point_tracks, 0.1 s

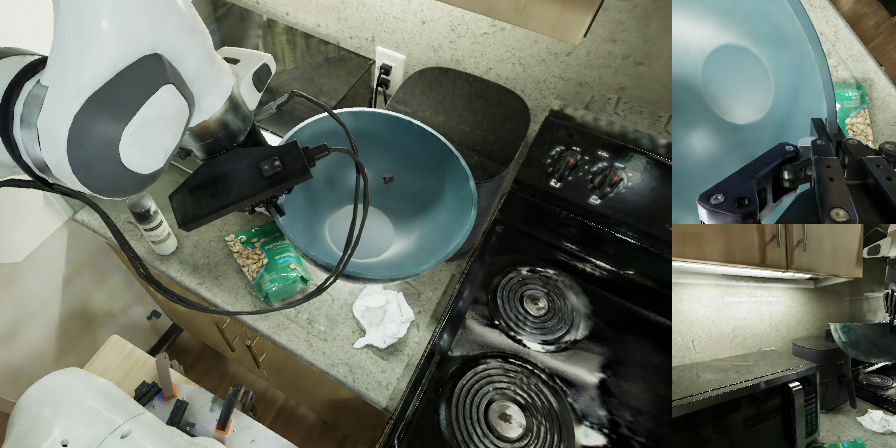R -82 -22 610, 25 46 85, -92 39 5, 6. Camera 900, 0 -54 -84
0: (235.6, 154.2, 0.508)
1: (283.5, 203.4, 0.610)
2: (265.9, 211.0, 0.611)

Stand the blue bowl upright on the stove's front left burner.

0: (266.1, 178.2, 0.514)
1: (311.2, 225.5, 0.612)
2: (297.3, 230.2, 0.615)
